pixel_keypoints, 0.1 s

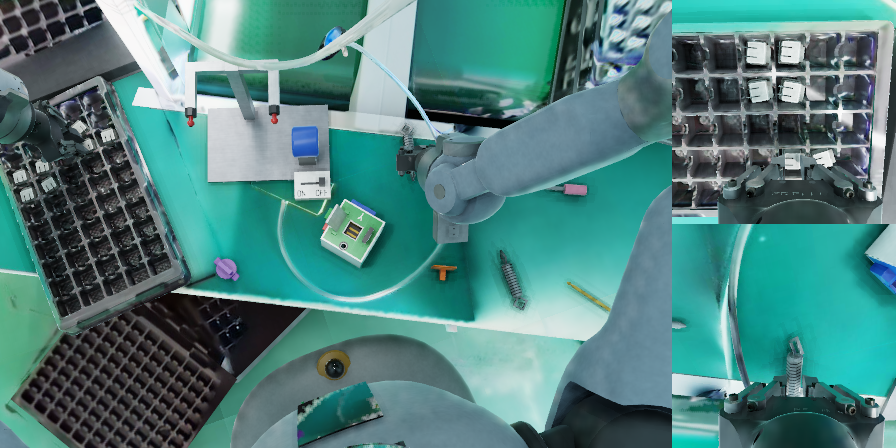R 121 -121 1152, -14 -26 96, -99 7 -12, 16. L -407 -125 1139, 19 10 98, -40 -90 17, 17. Camera 1129, 0 -18 -98

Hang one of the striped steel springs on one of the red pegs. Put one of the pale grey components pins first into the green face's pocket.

R593408495580388495567389496 L203358495244373495251396496
